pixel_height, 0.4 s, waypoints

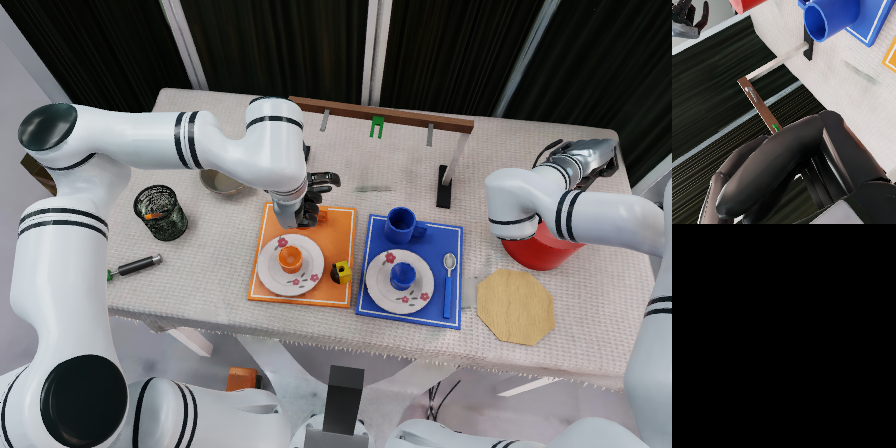R 436 660 416, 13 99 -6, 55 -2 84, 36, tips -23 98 118, -41 127 136, -37 79 86, -44 88 62, -63 86 55. L -2 619 405, 74 34 59, -53 83 19, 25, tips 4 94 112, 25 117 141, 24 83 82, 40 84 70, 57 81 61. Camera 834, 0 88 47, 100 0 0

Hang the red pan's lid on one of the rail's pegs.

R568200158493522494506t500500499i500499500 L334185215500501500505t500500499i500498499m500500500
